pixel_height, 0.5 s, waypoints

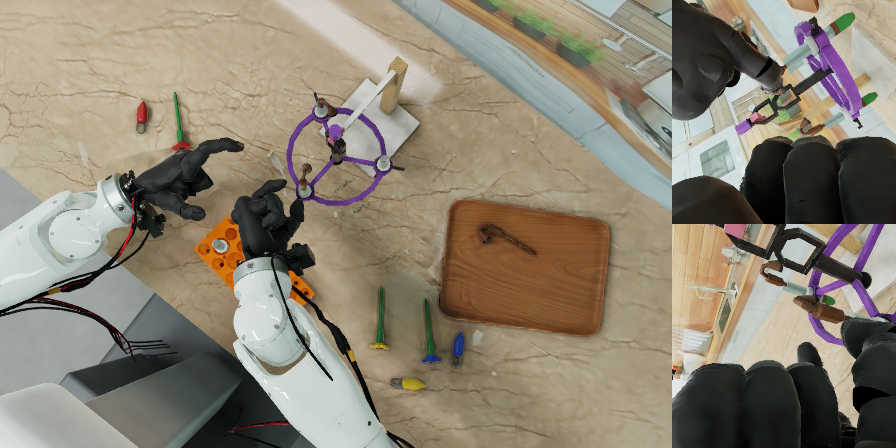R -69 1109 166, 63 52 57, 68 -2 -74, 26, tips -29 -117 187, -10 -154 199, -24 -119 109, -11 -114 98, 0 -120 88. L -163 1088 166, 89 0 -46, 46 10 89, 91, tips -92 97 192, -78 211 189, -32 128 106, -16 126 95, -5 130 83. Camera 1292, 0 99 11, 100 0 0

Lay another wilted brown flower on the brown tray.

R303183170500500499502t501499500i500500500
